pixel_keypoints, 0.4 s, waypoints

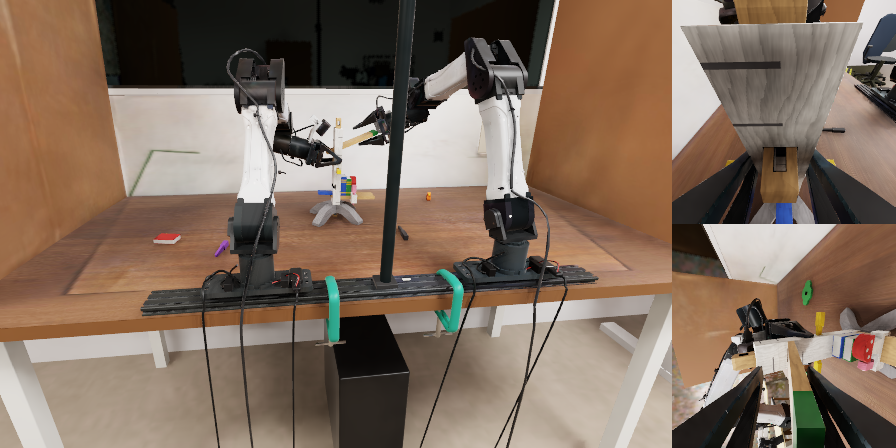R 68 -259 1033, -93 30 22, 36 85 38, 46. L 2 -193 1047, 95 22 23, 14 37 -92, 44. Camera 378, 0 -93 -36

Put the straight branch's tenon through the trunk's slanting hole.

R574332494530339497538371497 L461387500502405505499401495
